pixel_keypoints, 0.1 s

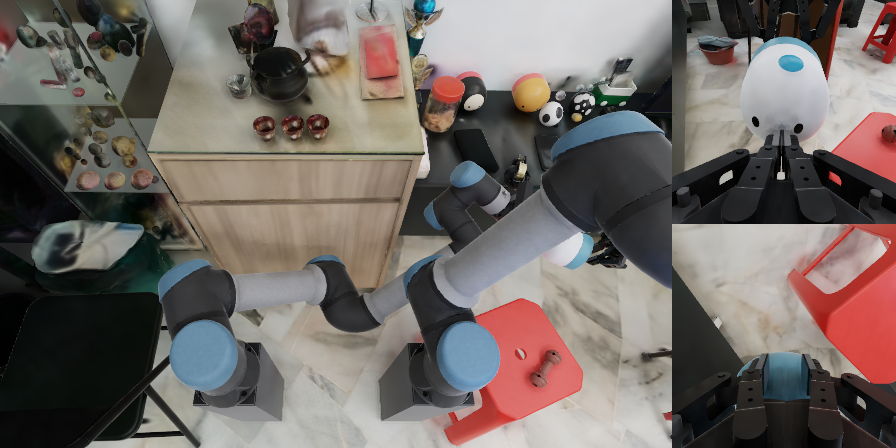R 691 81 1019, -30 40 87, -40 77 -49, 30. L 555 31 1057, 78 56 27, -38 78 -50, 1. Camera 1104, 2 -51 -86

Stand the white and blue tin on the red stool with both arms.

R795536503751544505748570501 L670490508697532507698526503
